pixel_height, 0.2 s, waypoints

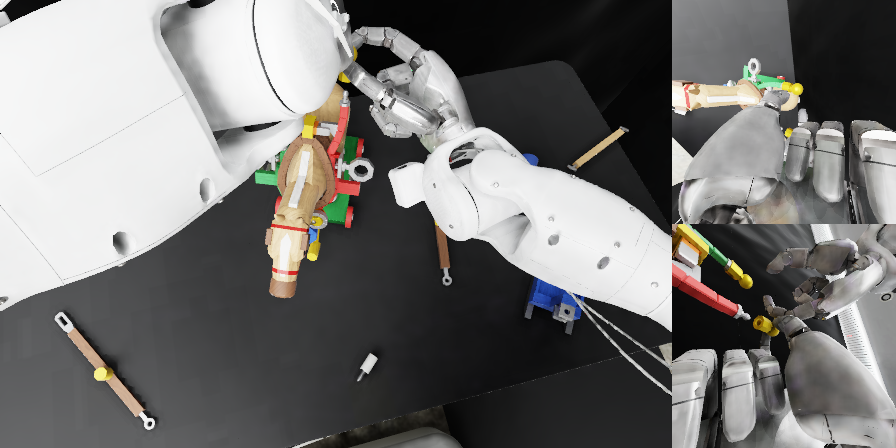R 13 393 339, -94 -25 22, -15 -26 -95, 18, tips -38 -88 192, -36 -112 193, -18 -80 94, 2 -81 88, 23 -81 82. L -56 387 321, -47 76 44, 68 -1 73, 31, tips -41 80 195, -40 118 195, -17 77 97, 3 78 91, 24 78 85. Camera 727, 0 94 34, 100 0 0

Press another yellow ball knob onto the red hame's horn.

R348058331500500500482i500500500l500500500 L285065340500500500502t500500500l500500500
